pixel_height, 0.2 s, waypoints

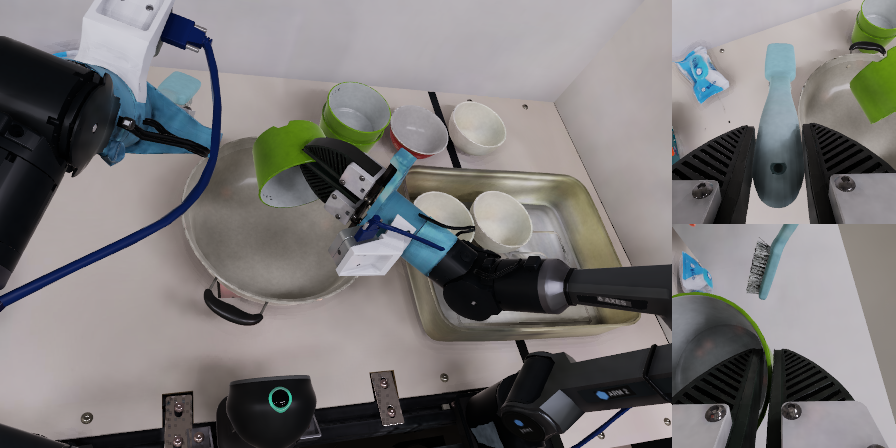R 130 506 430, -81 1 58, 8 -99 12, 6. L -55 433 377, 13 72 68, 98 0 -19, 30. Camera 734, 25 80 54, 95 -30 0

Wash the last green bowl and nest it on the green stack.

R310140226487505503494 L144114301500500500470
